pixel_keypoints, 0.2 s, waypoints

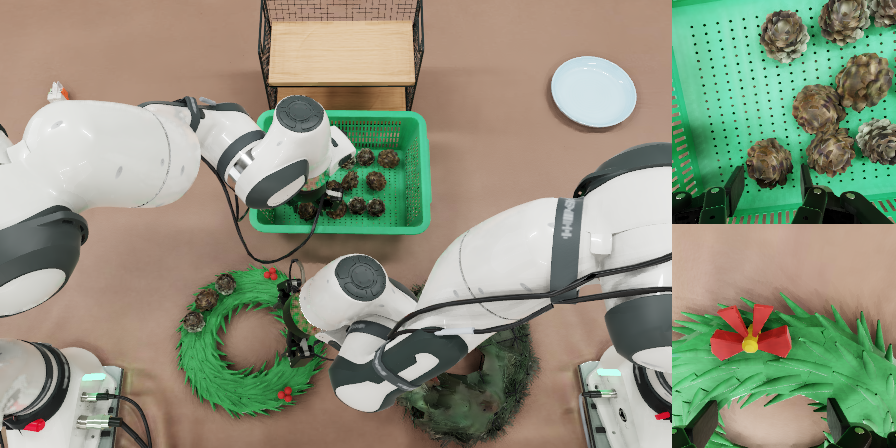R -103 202 1016, -40 40 83, 19 92 -35, 89. L -55 -30 1102, 1 36 93, 99 13 -6, 51. Camera 1051, -2 -36 -93

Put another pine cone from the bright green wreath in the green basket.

R469638515443621514454705514 L469438497490479497456472498
